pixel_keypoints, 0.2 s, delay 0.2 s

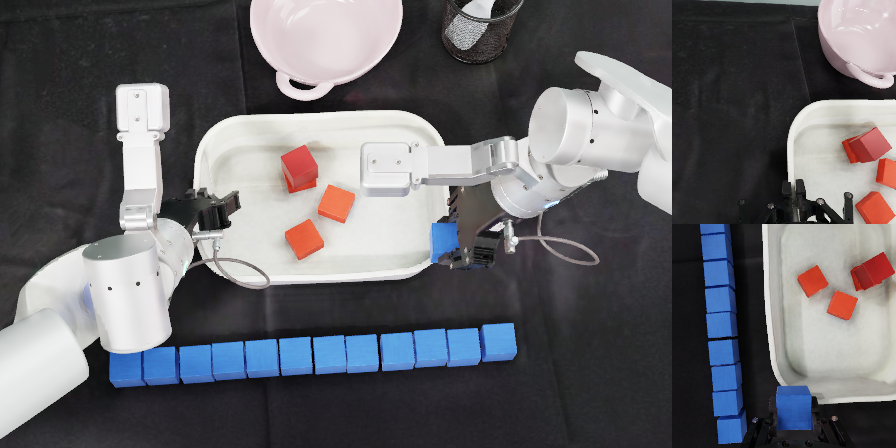R 113 14 1067, -34 33 88, -1 -94 35, 30. L -142 -25 1122, 10 -34 94, 99 -7 -13, 4. Camera 1110, 0 -35 -94

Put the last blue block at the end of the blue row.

R731519486667594492666565482 L334524500372463500353464500
